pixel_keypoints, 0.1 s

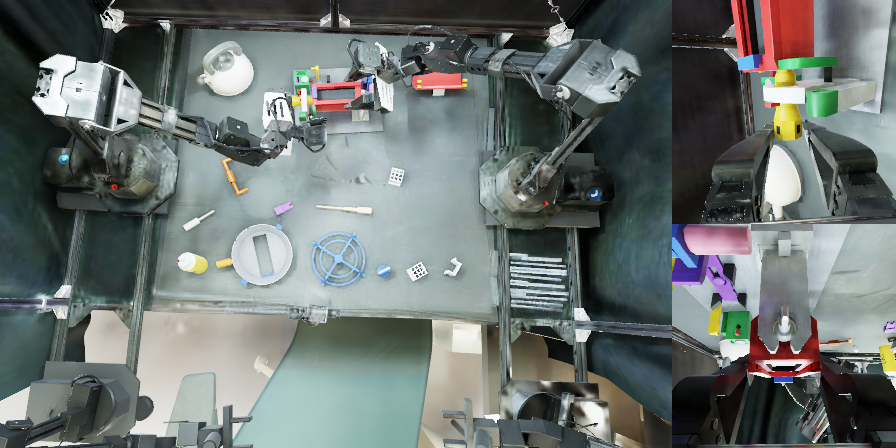R 27 -302 981, -79 17 59, 7 98 -19, 52. L -112 -287 997, 21 -65 73, 2 75 66, 26. Camera 1016, 0 -18 -98

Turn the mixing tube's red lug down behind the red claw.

R556278500512298496512316504 L436344487454325490453313510
